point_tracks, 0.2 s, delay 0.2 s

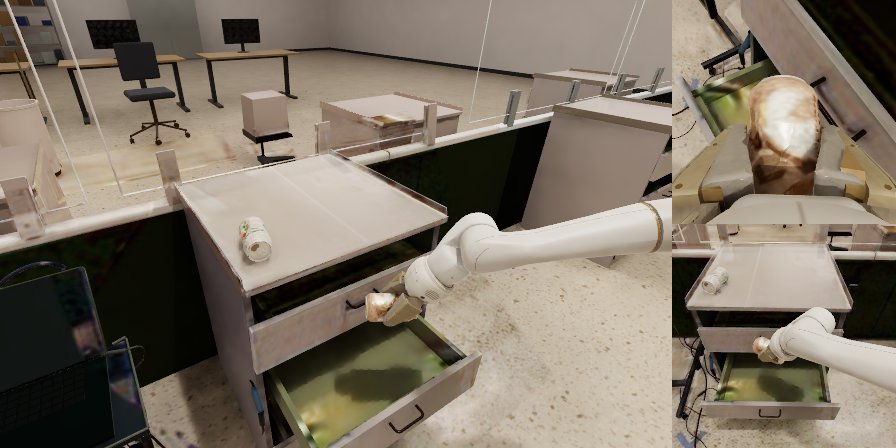R 122 192 835, -64 58 50, 2 -64 77, 60. Camera 1244, 0 -86 -50
0: (429.4, 281.1, 0.775)
1: (391.0, 322.2, 0.804)
2: (387.6, 293.7, 0.865)

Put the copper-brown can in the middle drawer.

0: (428.5, 300.8, 0.804)
1: (391.2, 337.3, 0.839)
2: (389.3, 312.5, 0.893)
